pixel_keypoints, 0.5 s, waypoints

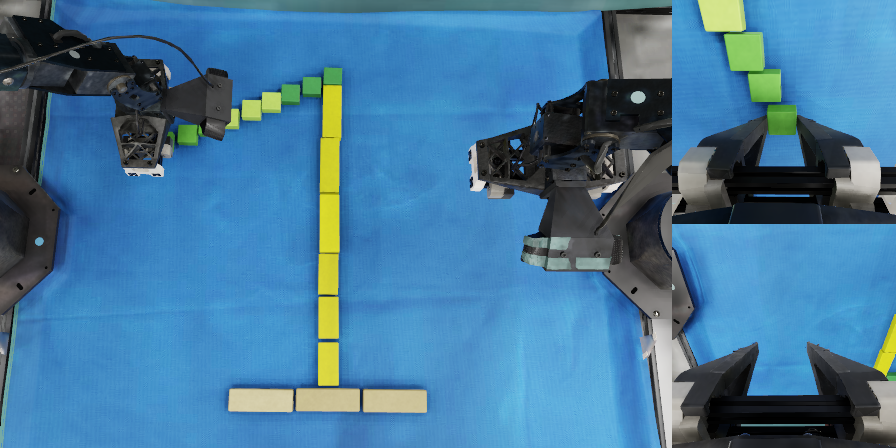R 215 -44 670, -1 23 97, -100 -1 -1, 47. L -250 -120 823, -2 24 97, 0 97 -24, 26. Camera 801, 2 -23 -97

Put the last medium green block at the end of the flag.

R723390500714445500653444500 L303324509327410504331345510
